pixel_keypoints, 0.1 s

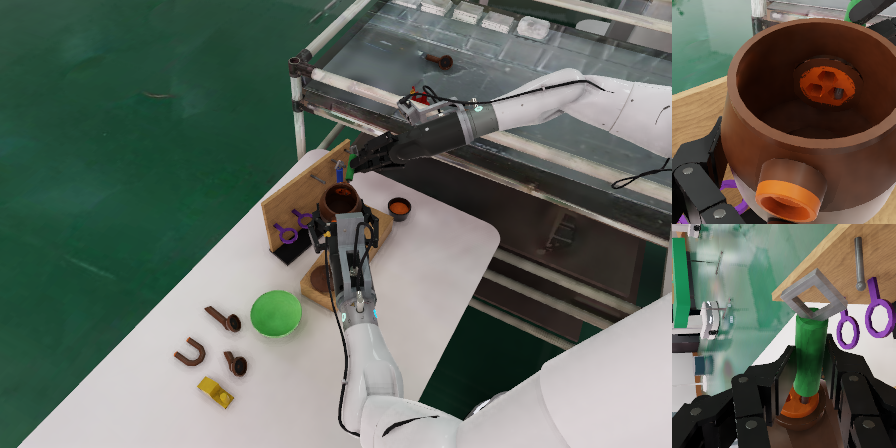R 38 -123 949, -92 29 26, 36 38 85, 16. L 7 -42 925, -11 -73 68, 99 -9 7, 86. Camera 928, 0 -61 -79

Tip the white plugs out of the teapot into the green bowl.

R573374506517398513521406500 L511535500528466500479473500
